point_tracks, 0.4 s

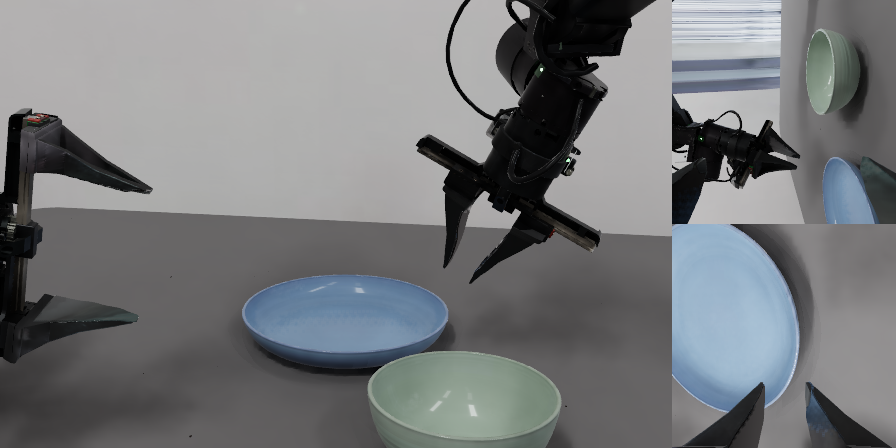R 113 37 776, -40 81 43, 83 52 -20, 24. L -143 20 606, 98 17 4, -18 94 28, 90. Camera 344, 0 -96 -28
0: (532.2, 150.2, 0.725)
1: (443.0, 252.2, 0.780)
2: (486.3, 278.8, 0.771)
10: (-46.5, 222.9, 0.601)
11: (119.4, 326.1, 0.621)
12: (137.3, 176.5, 0.590)

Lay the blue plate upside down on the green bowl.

0: (530.3, 163.1, 0.730)
1: (442.8, 266.4, 0.782)
2: (486.0, 292.4, 0.772)
10: (-46.2, 223.0, 0.601)
11: (119.6, 326.4, 0.621)
12: (137.6, 176.6, 0.590)
